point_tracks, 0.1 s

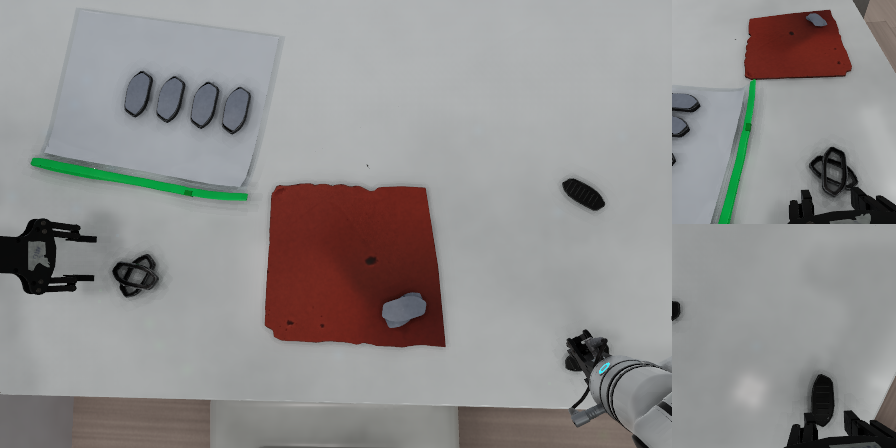R 288 163 755, 14 8 99, 48 87 -14, 31. L -322 43 832, 68 8 73, -4 100 -8, 42. Camera 843, -14 -9 -99
0: (615.9, 381.9, 0.636)
1: (575.2, 346.1, 0.758)
2: (598.5, 385.6, 0.751)
10: (-19.9, 253.7, 0.745)
11: (80.4, 282.8, 0.830)
12: (83.6, 233.7, 0.835)

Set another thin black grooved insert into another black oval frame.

0: (615.8, 382.0, 0.636)
1: (574.8, 345.5, 0.758)
2: (598.9, 386.3, 0.751)
10: (-17.6, 251.3, 0.746)
11: (78.4, 287.2, 0.832)
12: (86.9, 238.1, 0.836)
